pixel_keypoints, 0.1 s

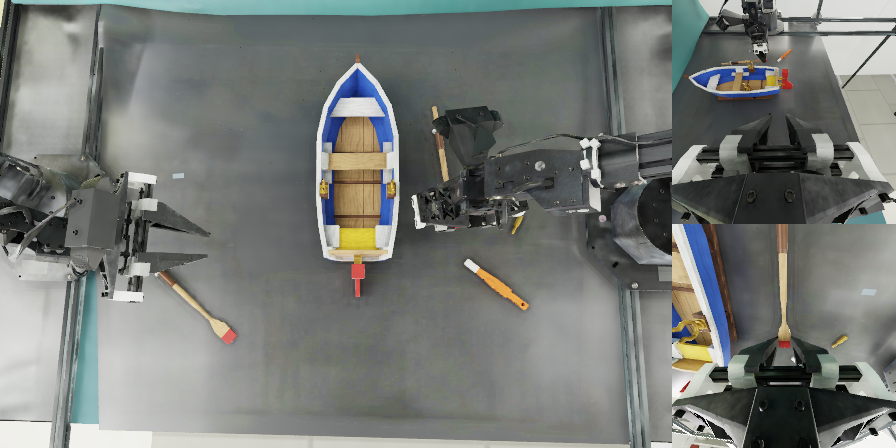R 181 -10 790, -3 19 98, 99 -12 5, 18. L -176 26 650, 86 13 49, -5 98 -18, 22. Camera 816, -3 -18 -98

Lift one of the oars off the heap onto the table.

R640463519612490518625488516 L260513500361558500364503501
